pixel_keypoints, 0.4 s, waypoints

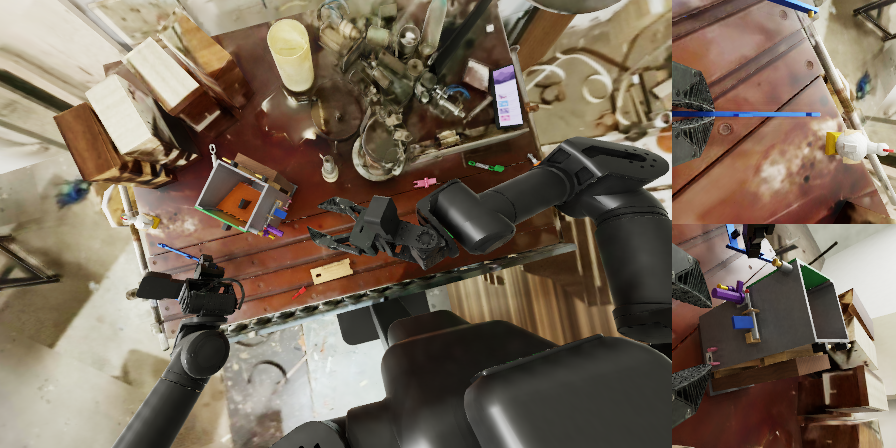R -50 -15 513, -83 -24 50, 41 -87 27, 53. L -407 115 666, -57 -22 79, 37 -93 0, 5. Camera 700, -1 0 -100

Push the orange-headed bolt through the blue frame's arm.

R562489565506495503517457541 L370582493367552493365560493
